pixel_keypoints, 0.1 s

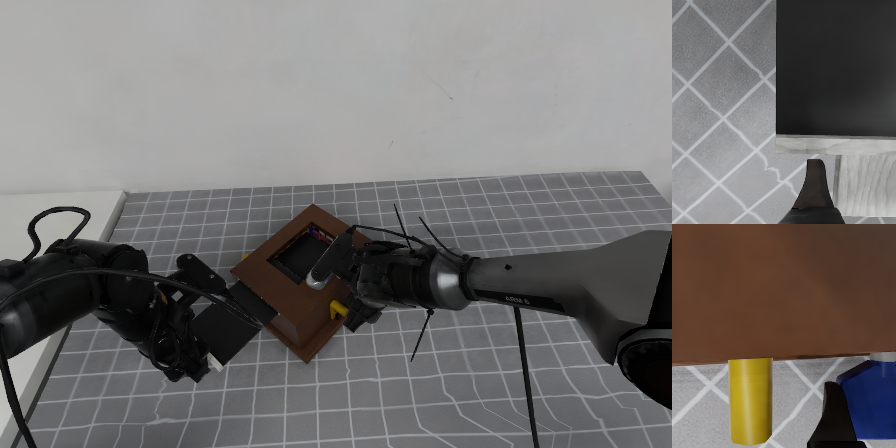R 61 114 620, 3 28 96, 61 -76 21, 39. L -202 179 510, 6 63 77, 75 48 -45, 45. Camera 597, -3 -66 -75

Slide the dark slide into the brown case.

R542588500533610506540595493 L296665484367723501338675505
